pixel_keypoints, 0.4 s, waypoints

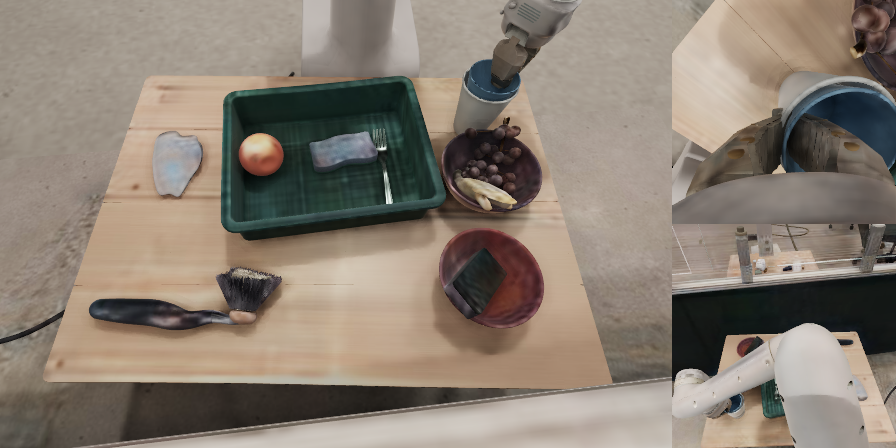R 286 -246 638, -12 55 83, -70 54 -46, 22. Camera 549, 0 -45 -90

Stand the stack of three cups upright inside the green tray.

R700188499666287496656298502
